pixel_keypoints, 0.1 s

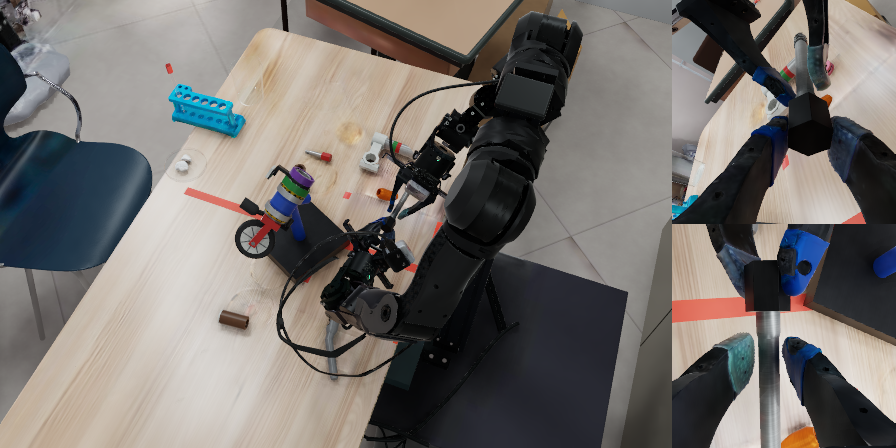R 115 -21 1382, -54 76 37, -82 -57 -2, 16. L 94 4 1366, 43 -66 61, 52 74 44, 21. Camera 1240, 0 -56 -83

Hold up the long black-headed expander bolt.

R595411500570495501549472500 L524568500552507497547496503
